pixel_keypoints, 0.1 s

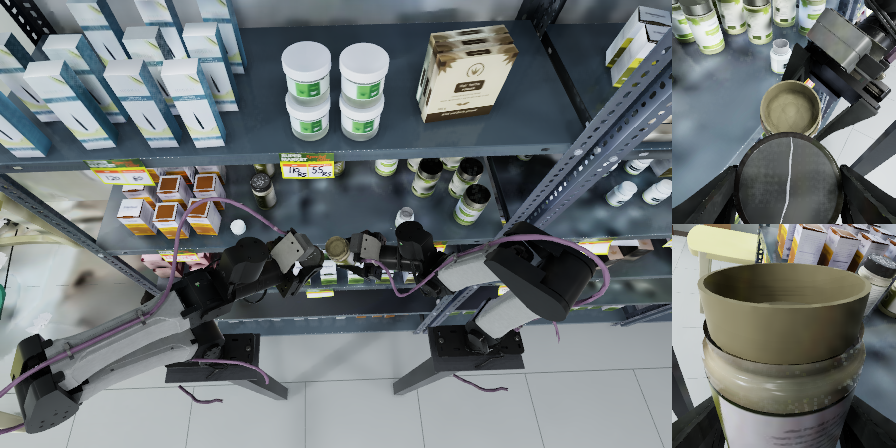R 22 72 878, -91 -5 41, 16 -95 25, 57. L -57 73 788, 72 -21 66, 57 72 -40, 54. Camera 905, 0 -48 -88

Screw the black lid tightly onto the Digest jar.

R557551500506564502511526498 L437567505492558507477527499
